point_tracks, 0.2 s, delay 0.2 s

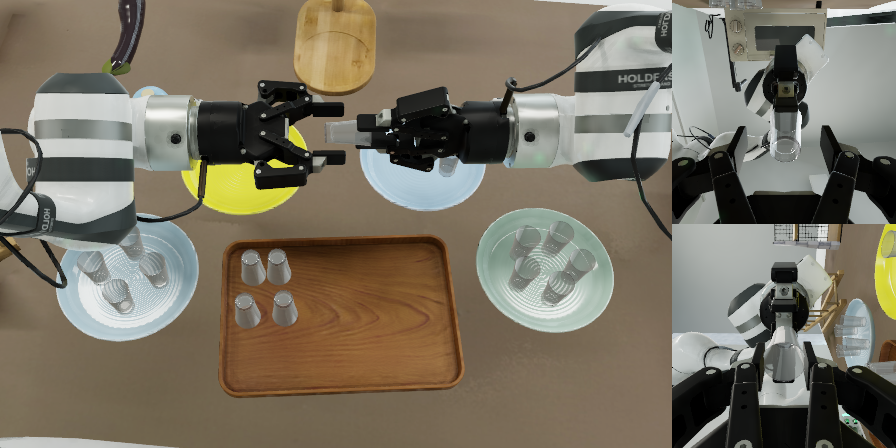R 35 -109 813, -100 0 -4, -3 48 87, 33. L 5 -107 811, 100 -1 3, -2 -88 48, 68. Camera 850, 2 -49 -87
0: (466.7, 132.5, 0.817)
1: (367.5, 118.3, 0.790)
2: (364.4, 145.4, 0.836)
10: (237.8, 133.3, 0.807)
11: (339.1, 103.5, 0.832)
12: (340.7, 164.0, 0.790)

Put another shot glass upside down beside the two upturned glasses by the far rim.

0: (466.9, 132.3, 0.817)
1: (366.7, 126.9, 0.804)
2: (365.5, 137.2, 0.821)
10: (237.7, 133.3, 0.808)
11: (339.3, 117.9, 0.822)
12: (340.1, 148.4, 0.800)
